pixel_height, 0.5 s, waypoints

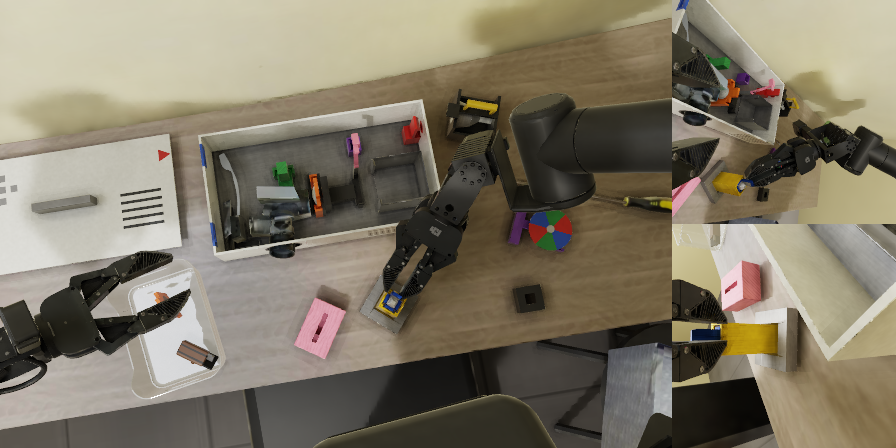R 99 894 52, -37 70 -61, 86 0 -51, 17. L -209 758 57, 82 35 45, 48 0 -88, 48. Camera 990, 0 99 17, 100 0 0

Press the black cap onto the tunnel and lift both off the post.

R401288096500500500508 L175278232500500500501
